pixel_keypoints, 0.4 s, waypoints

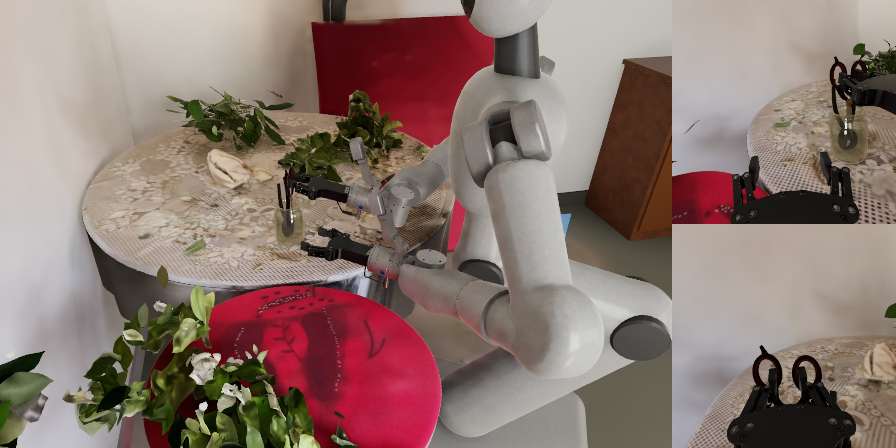R -100 -103 1222, -97 -25 3, 16 -51 84, 25. L -44 34 1106, -89 -26 38, 46 -37 81, 70. Camera 732, 0 -85 -53

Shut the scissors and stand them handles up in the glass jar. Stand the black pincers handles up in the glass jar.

R505462510455452524458447506 L530547500491510502469537497
